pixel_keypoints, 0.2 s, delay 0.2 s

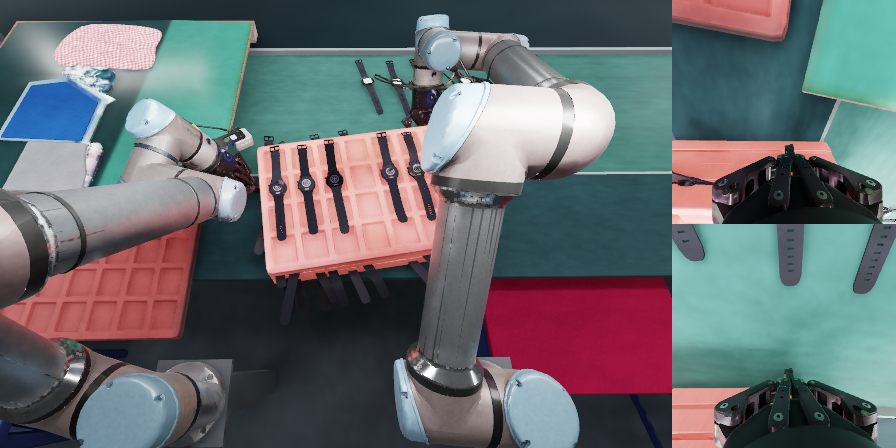R 257 -239 937, 8 80 60, 99 -14 6, 0. L -209 -95 816, 42 30 86, -17 -90 40, 0. Camera 759, 1 -40 -91

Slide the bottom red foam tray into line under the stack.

R589322502582384498588383498 L387415500
